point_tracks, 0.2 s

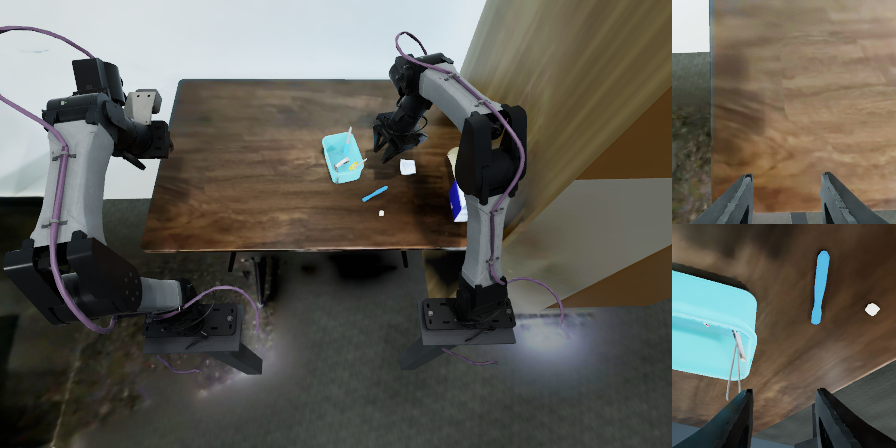R 114 -175 916, -36 54 76, 51 80 -32, 32. L -365 -160 765, 0 -4 100, 100 -1 -1, 34. Camera 867, 1 -46 -89
0: (406.3, 117.1, 0.825)
1: (376.1, 146.1, 0.925)
2: (387.6, 161.5, 0.908)
10: (127.3, 135.0, 0.645)
11: (173.2, 146.6, 0.765)
12: (147.4, 147.0, 0.765)

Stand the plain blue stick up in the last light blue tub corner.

0: (416.4, 129.0, 0.859)
1: (386.0, 158.6, 0.954)
2: (397.6, 172.4, 0.936)
10: (127.3, 134.9, 0.645)
11: (173.2, 146.5, 0.765)
12: (147.4, 146.9, 0.765)
